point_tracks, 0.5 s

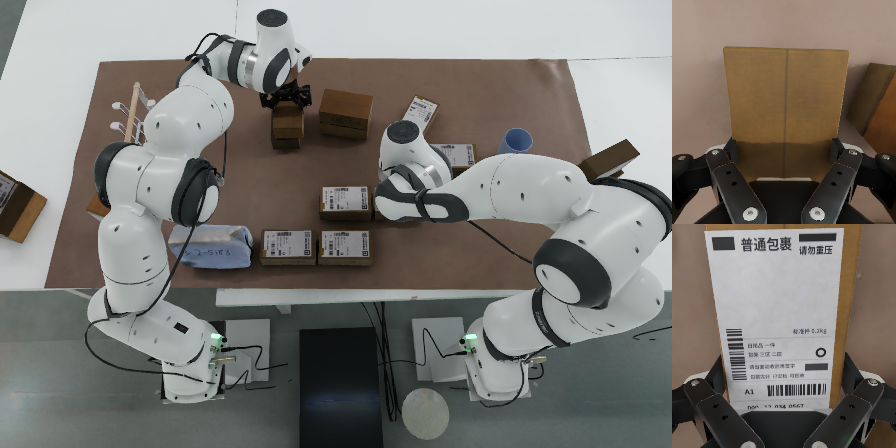R 154 -61 1212, 4 39 92, -1 92 -39, 88. L -141 -333 1260, 1 38 93, 100 -4 0, 79. Camera 1135, -1 -37 -93
0: (393.4, 182.9, 1.102)
1: (389.0, 186.1, 1.233)
2: (390.4, 220.2, 1.191)
10: (283.8, 84.9, 1.149)
11: (305.4, 111.7, 1.260)
12: (272.3, 113.0, 1.260)

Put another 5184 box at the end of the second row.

0: (396.7, 175.5, 1.060)
1: (388.1, 178.8, 1.191)
2: (392.0, 214.1, 1.151)
10: (280.1, 76.1, 1.108)
11: (299.3, 105.1, 1.215)
12: (279.2, 106.7, 1.220)
